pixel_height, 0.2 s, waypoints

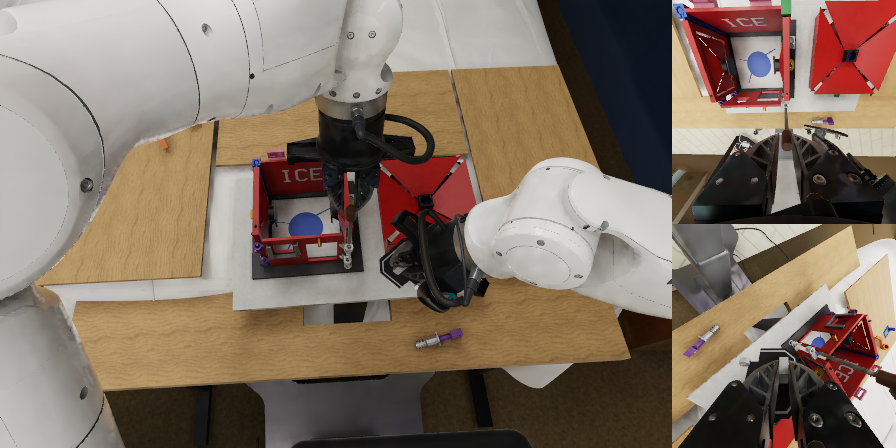R 95 560 215, -40 90 14, -77 -42 49, 10. L 20 486 267, 2 97 -26, 100 0 8, 14. Camera 735, 0 90 44, 100 0 0

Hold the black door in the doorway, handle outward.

R379268179516481482490 L351206248500500500486
